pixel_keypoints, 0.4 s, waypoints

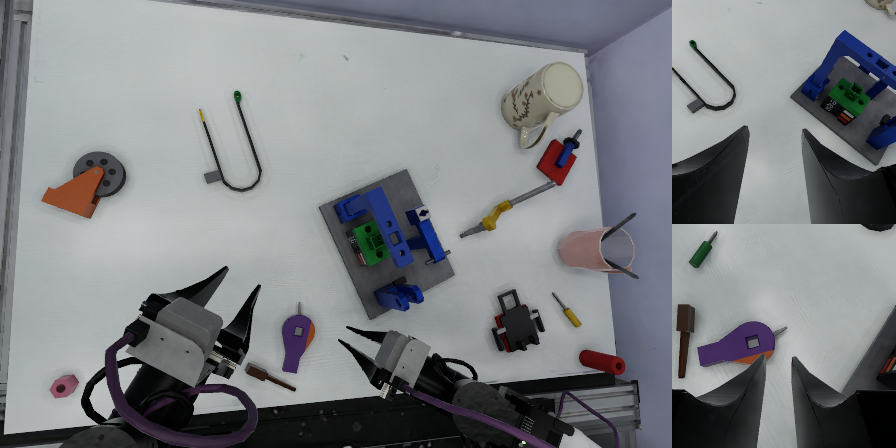R 20 167 579, -87 -41 28, 47 -85 22, 18. L -110 65 434, 41 -81 42, 90 44 -4, 39. Camera 700, 23 -12 -97

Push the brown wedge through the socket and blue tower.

R532819608460779588472742589 L339748499427607497376569497
